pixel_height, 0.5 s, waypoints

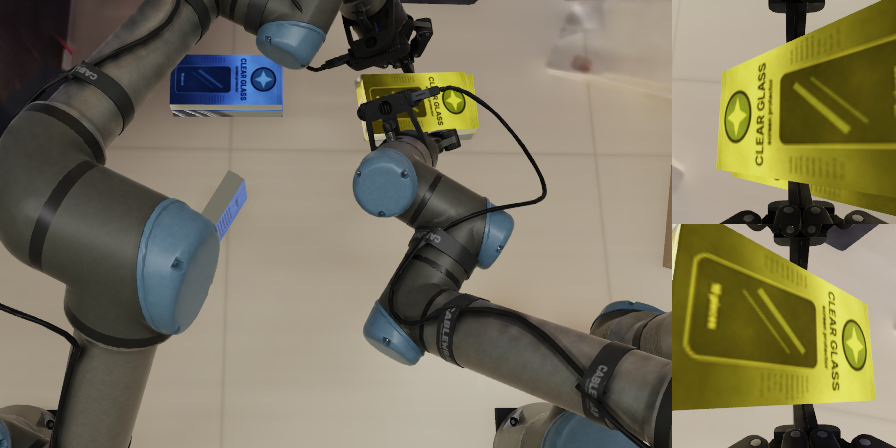R 201 1117 459, 31 79 53, 88 -44 14, 0. L 177 1107 574, 46 87 -15, -88 44 -14, 0. Camera 1236, 6 96 28, 100 -6 0

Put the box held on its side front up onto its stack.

R426131100503507477499 L415064107503507477499
